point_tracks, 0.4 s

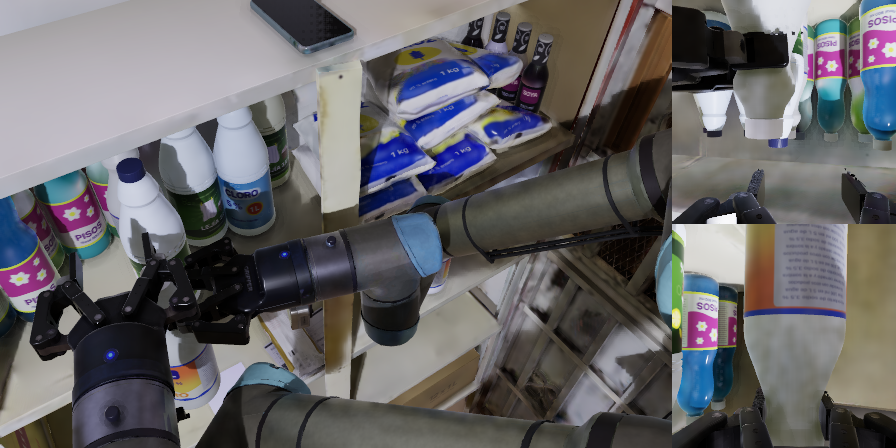R -197 92 663, -97 23 -11, 25 72 -65, 43. L -221 30 583, -32 -67 67, -95 24 -21, 65. Camera 712, 0 -67 -74
0: (265.4, 280.5, 0.677)
1: (159.1, 284.1, 0.683)
2: (162.1, 329.4, 0.643)
10: (121.3, 353.1, 0.502)
11: (67.4, 265.3, 0.574)
12: (155.8, 243.7, 0.592)

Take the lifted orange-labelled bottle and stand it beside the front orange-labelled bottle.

0: (287.1, 286.0, 0.688)
1: (184.2, 296.1, 0.689)
2: (184.2, 313.2, 0.673)
10: (121.3, 353.1, 0.502)
11: (67.1, 265.5, 0.574)
12: (156.1, 243.6, 0.592)
